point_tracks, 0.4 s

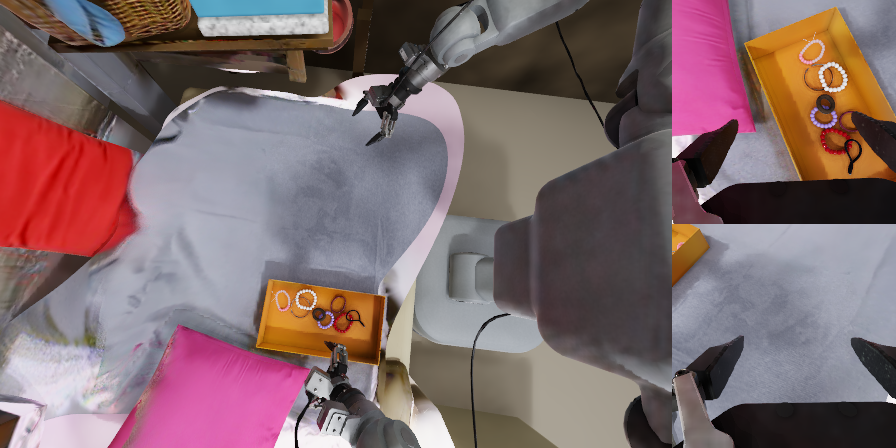R 67 -264 752, -59 40 70, -37 -91 20, 100. L -51 347 675, -43 -3 90, 45 -87 19, 100. Camera 915, 0 -21 -98
0: (390.9, 100.3, 0.668)
1: (367.9, 148.9, 0.740)
2: (351.5, 113.4, 0.764)
10: (336.0, 388.2, 0.566)
11: (326.8, 338.1, 0.686)
12: (304.7, 383.6, 0.664)

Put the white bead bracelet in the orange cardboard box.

0: (390.7, 100.2, 0.668)
1: (367.9, 148.9, 0.740)
2: (351.4, 113.4, 0.764)
10: (346.2, 405.9, 0.548)
11: (334.2, 350.9, 0.667)
12: (311.8, 398.3, 0.645)
